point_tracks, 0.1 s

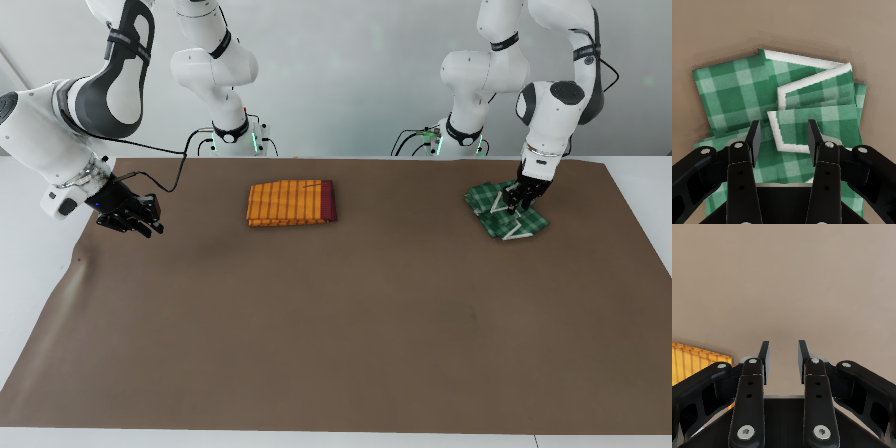R -407 13 845, 30 54 79, -94 30 15, 28. L 502 -44 1051, 4 69 73, -94 28 -21, 44. Camera 879, 1 -59 -81
0: (111.5, 197.5, 0.751)
1: (162.1, 226.5, 0.841)
2: (143.2, 232.9, 0.849)
10: (532.5, 174.0, 0.964)
11: (508.1, 211.1, 1.045)
12: (527.6, 204.9, 1.058)

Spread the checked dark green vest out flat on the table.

0: (111.4, 197.6, 0.751)
1: (162.0, 226.7, 0.841)
2: (143.1, 233.1, 0.849)
10: (532.2, 174.6, 0.966)
11: (507.9, 211.6, 1.046)
12: (527.2, 205.5, 1.060)
